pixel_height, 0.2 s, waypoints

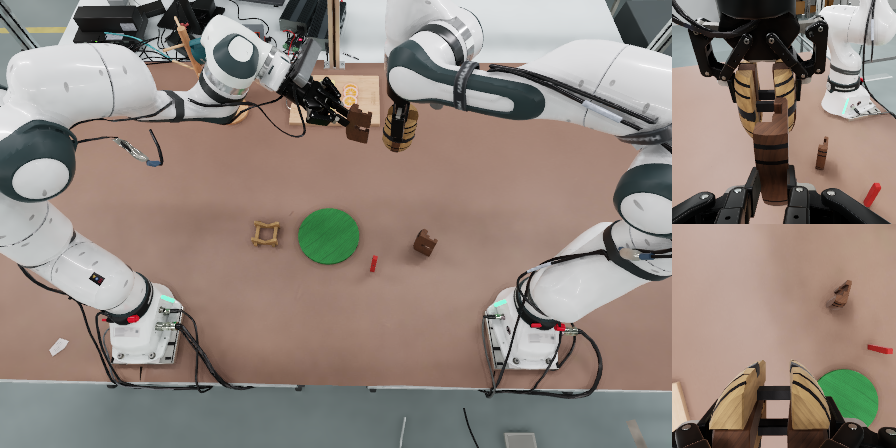R 150 755 638, 8 100 -2, -25 0 -97, 83. L 14 744 660, 82 53 -23, -26 -1 -96, 26. Camera 1123, -1 90 44, 100 1 0

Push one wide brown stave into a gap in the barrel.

R401127368500500500461 L353114380500499498474
